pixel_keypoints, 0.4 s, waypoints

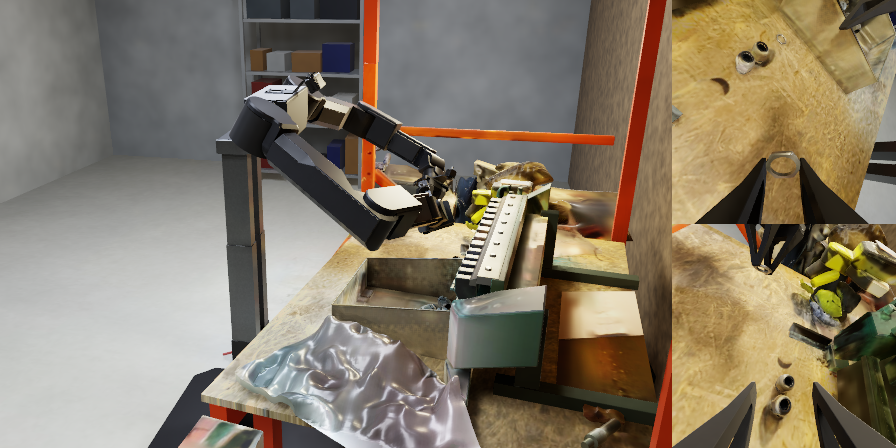R 296 -4 1841, 31 18 93, 92 -31 -25, 43. L 298 -50 2031, -12 87 -47, -82 -36 -45, 25. Base. Camera 797, 0 -94 -34

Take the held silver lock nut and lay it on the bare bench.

R599486493595520487619517483 L595433501590486527595488522 B500500500
